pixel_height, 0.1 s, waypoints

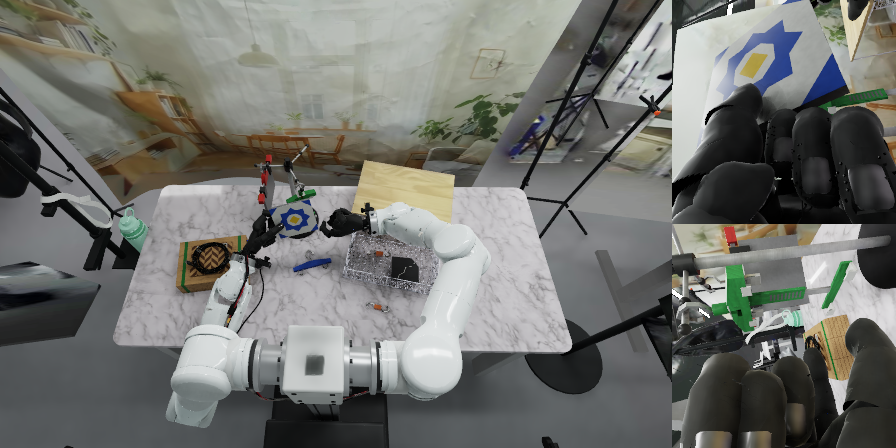R -30 1062 661, -52 75 42, 85 42 31, 29, tips 0 -124 193, 17 -152 190, 11 -119 113, 15 -111 103, 21 -115 96. L -180 952 596, 88 -42 23, -14 24 96, 6, tips -17 148 195, -13 150 194, -11 118 119, -7 115 105, 2 117 92. Camera 1289, -1 85 52, 100 1 0

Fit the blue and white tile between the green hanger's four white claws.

R331222224500500500503t502499499i500501499m500500500l500500500 L282217317511483514494t500500500i500500500m500500500
